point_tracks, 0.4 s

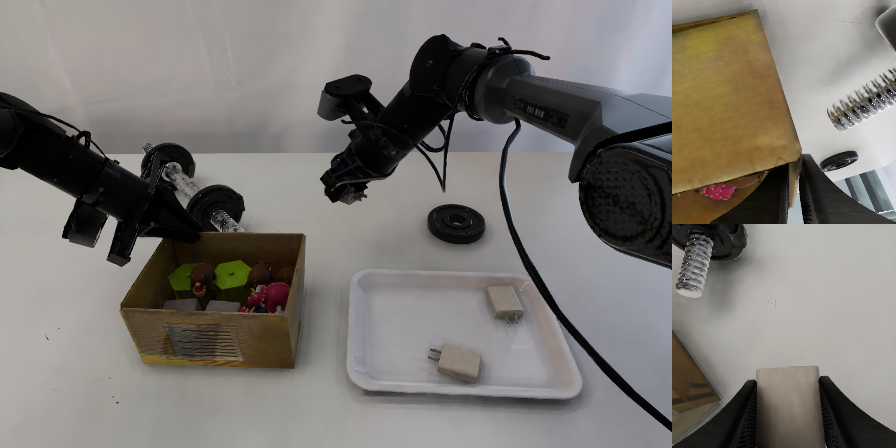R 10 -53 621, -47 45 76, 65 -41 64, 33. L -195 10 592, 67 48 57, 5 -80 60, 6. Camera 457, -1 -80 -60
0: (392.5, 134.4, 0.530)
1: (330.7, 193.1, 0.604)
2: (355.0, 179.6, 0.638)
10: (101.0, 183.7, 0.523)
11: (191.2, 224.0, 0.600)
12: (186.2, 239.6, 0.584)

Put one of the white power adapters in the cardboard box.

0: (362.7, 142.2, 0.501)
1: (299.2, 208.9, 0.564)
2: (320.8, 194.6, 0.600)
10: (101.2, 183.8, 0.524)
11: (190.8, 225.5, 0.599)
12: (186.8, 238.4, 0.586)
